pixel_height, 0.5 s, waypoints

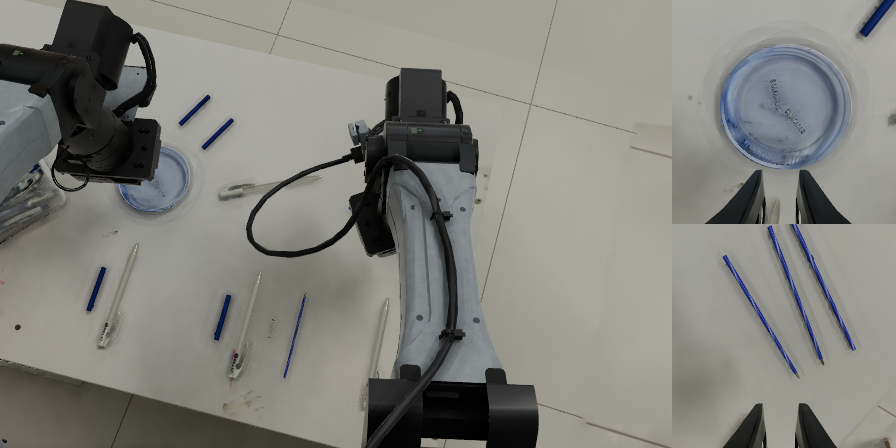R 70 733 238, 0 100 7, 95 -2 31, 17. L -238 731 314, 3 99 12, 100 -1 -9, 18. Camera 812, 0 95 32, 100 0 0

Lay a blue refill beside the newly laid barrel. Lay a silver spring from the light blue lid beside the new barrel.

R407192059499457503499 L143156057488488501499
